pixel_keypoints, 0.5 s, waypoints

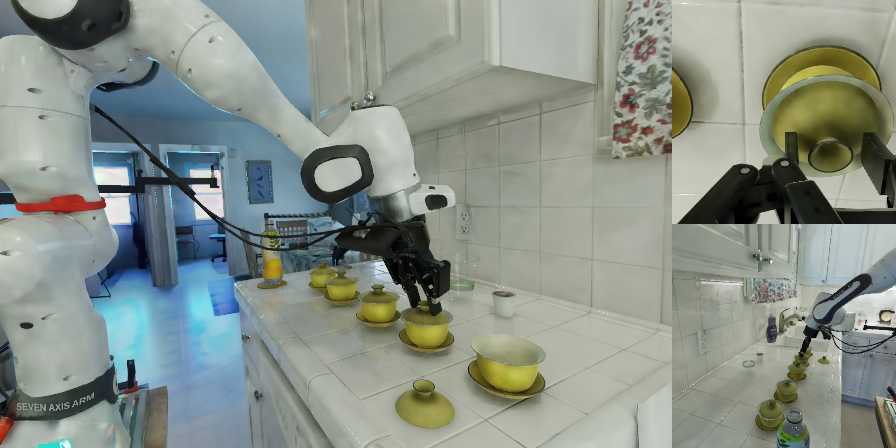R 157 142 574, 30 93 22, -50 -5 86, 46. Camera 280, -5 -99 -9

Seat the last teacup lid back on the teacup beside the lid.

R568495412604605409571590426
